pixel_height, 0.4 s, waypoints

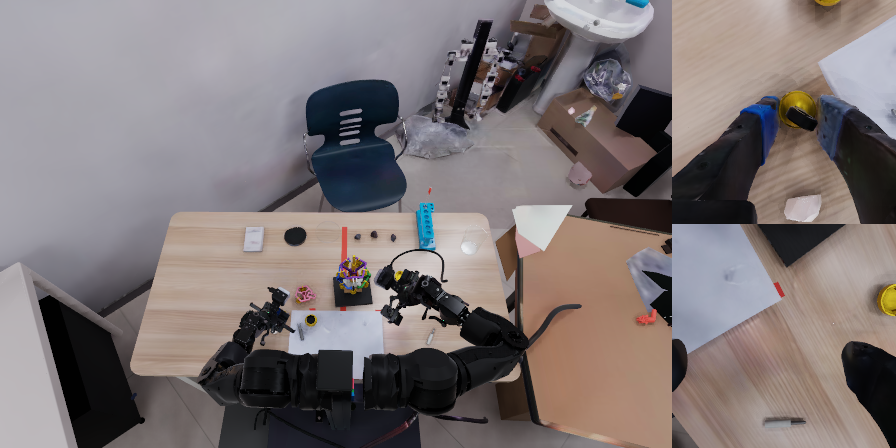R 141 1080 414, -32 91 24, 52 -4 85, 79. L -192 1233 425, 27 85 44, 85 0 -52, 19. Camera 1249, -1 85 53, 100 2 0

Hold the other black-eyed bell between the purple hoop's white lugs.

R391299169500500500501 L284314011499501500514
